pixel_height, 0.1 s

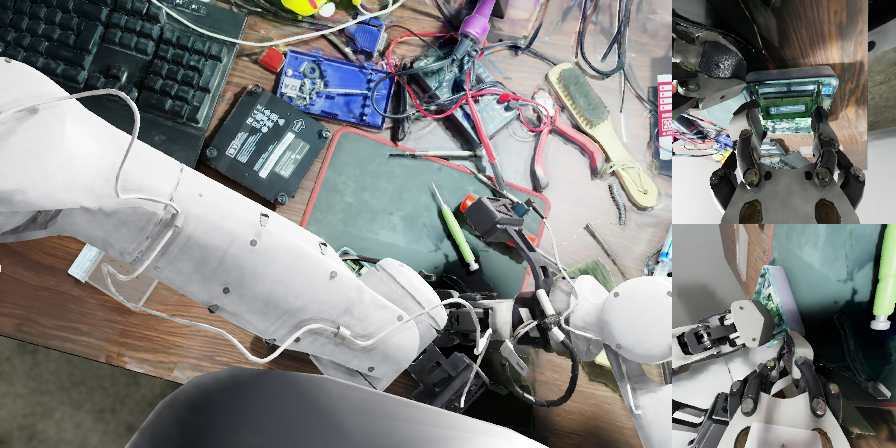R 94 965 86, -83 56 7, 56 81 14, 0. L 28 958 76, 0 100 9, -71 6 -70, 65. Camera 1008, 0 98 19, 100 0 0

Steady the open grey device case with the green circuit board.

R425319038499500498500 L363326047500500500483
